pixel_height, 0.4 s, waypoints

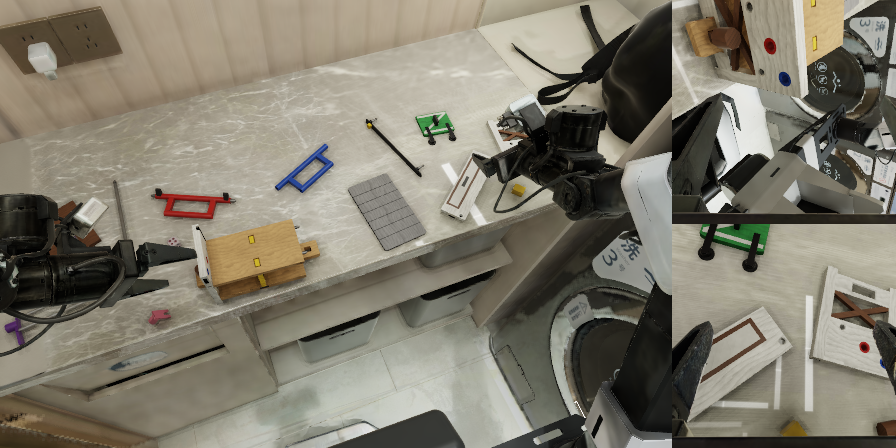R 297 598 527, -21 53 82, 90 -23 38, 100. L -225 547 257, 71 60 37, 62 -78 6, 100. Camera 675, 0 85 52, 100 0 0

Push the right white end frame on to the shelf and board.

R511139071494506505501 L172268137510506503501
